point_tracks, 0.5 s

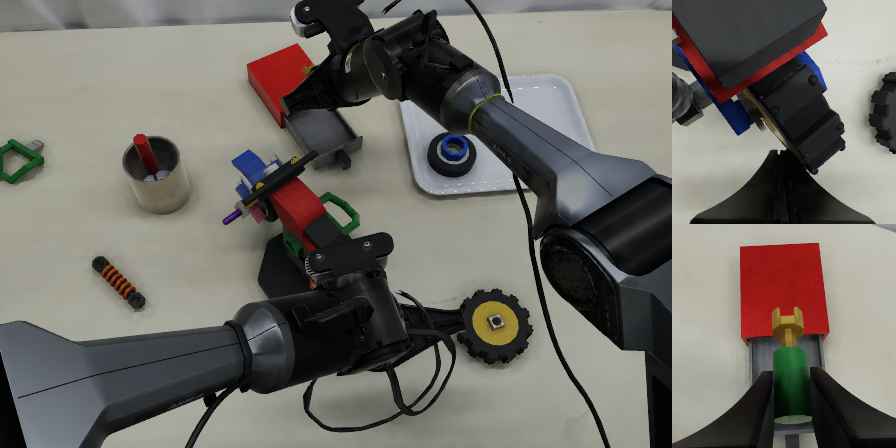R -8 -171 776, -32 -8 94, 86 -44 25, 19. L 49 123 671, 14 24 96, 98 -20 -9, 0. Camera 737, 4 -47 -88
0: (365.6, 69.6, 0.663)
1: (315.9, 90.1, 0.771)
2: (343.3, 78.0, 0.781)
10: (372.9, 331.1, 0.556)
11: (392.1, 338.7, 0.670)
12: (373.5, 342.1, 0.672)

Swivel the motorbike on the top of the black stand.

0: (365.6, 69.7, 0.663)
1: (322.6, 87.4, 0.774)
2: (336.8, 81.1, 0.779)
10: (371.7, 334.7, 0.555)
11: (392.2, 339.4, 0.670)
12: (373.6, 343.0, 0.672)
